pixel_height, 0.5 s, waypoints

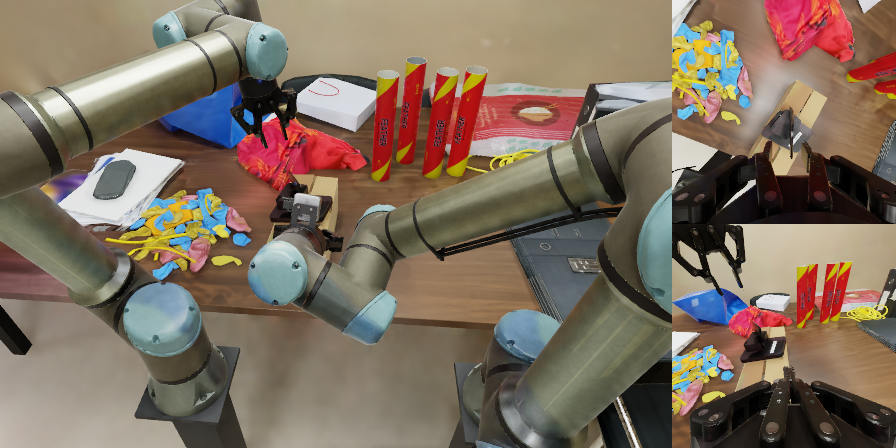R -45 578 632, 10 52 85, 98 8 -17, 0. L -135 493 838, 16 99 5, 91 -16 38, 43. Camera 822, 0 66 75, 100 0 0

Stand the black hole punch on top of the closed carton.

R314230246501500500540 L274137330500501500541
